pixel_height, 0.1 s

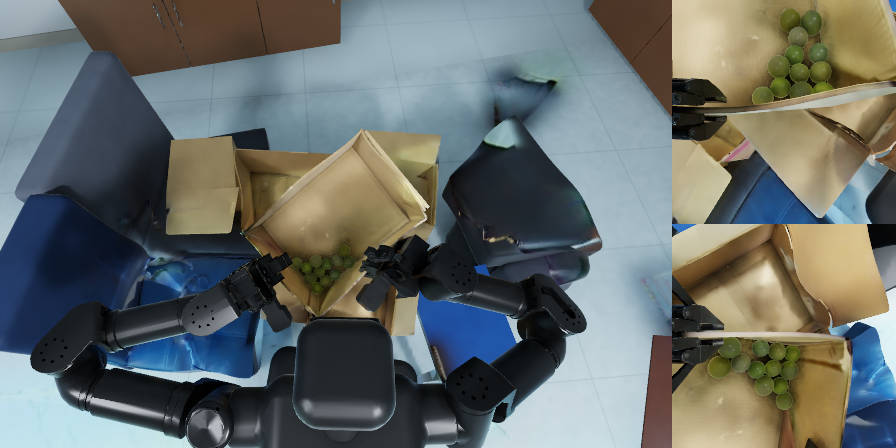R 75 958 319, -39 90 19, -73 -43 53, 8. L -166 964 338, 15 83 55, -86 38 -35, 13. Camera 1370, 0 90 43, 100 0 0

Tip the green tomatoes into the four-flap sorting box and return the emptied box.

R368268408503501500492 L279261404504501501487
